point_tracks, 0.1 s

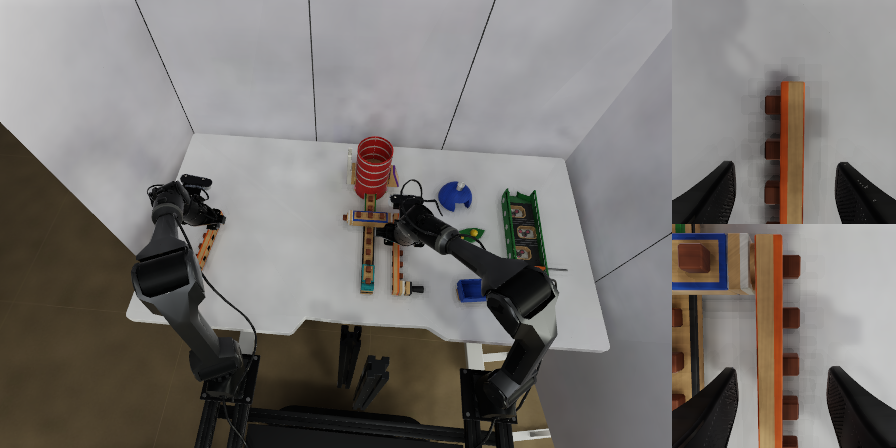R 170 38 1049, 1 19 98, 100 6 -2, 50. L -345 -7 1071, 5 23 97, 98 18 -9, 55. Camera 993, 1 -49 -87
0: (408.7, 230.3, 0.931)
1: (387.5, 237.6, 1.049)
2: (414.1, 239.2, 1.048)
10: (188.5, 209.4, 0.954)
11: (220.2, 223.9, 1.067)
12: (193.7, 219.0, 1.074)

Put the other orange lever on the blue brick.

0: (408.7, 230.3, 0.931)
1: (387.3, 237.6, 1.049)
2: (414.3, 239.2, 1.048)
10: (189.0, 210.4, 0.959)
11: (220.3, 225.4, 1.072)
12: (193.7, 220.2, 1.079)
